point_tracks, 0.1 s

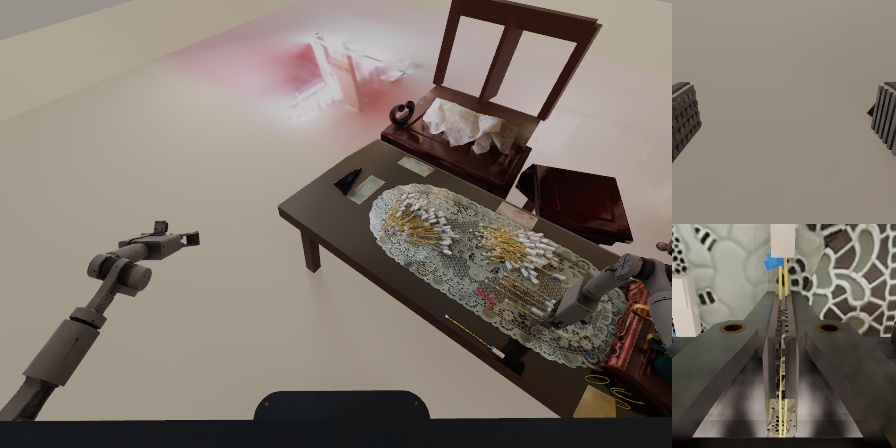R 600 280 907, 2 61 79, -63 62 -46, 2. L -442 31 913, -2 -15 99, 100 -1 2, 81. Base. Camera 912, -1 -61 -79
0: (571.8, 305.7, 0.811)
1: (548.9, 319.9, 0.912)
2: (546.4, 325.7, 0.902)
10: (158.9, 243.7, 0.794)
11: (198.9, 234.8, 0.914)
12: (163.4, 235.1, 0.912)
base: (0.000, 0.000, 0.000)

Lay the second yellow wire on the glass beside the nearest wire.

0: (571.8, 305.6, 0.811)
1: (548.9, 319.8, 0.911)
2: (546.3, 325.9, 0.901)
10: (158.9, 243.8, 0.794)
11: (198.9, 234.9, 0.914)
12: (163.4, 235.1, 0.912)
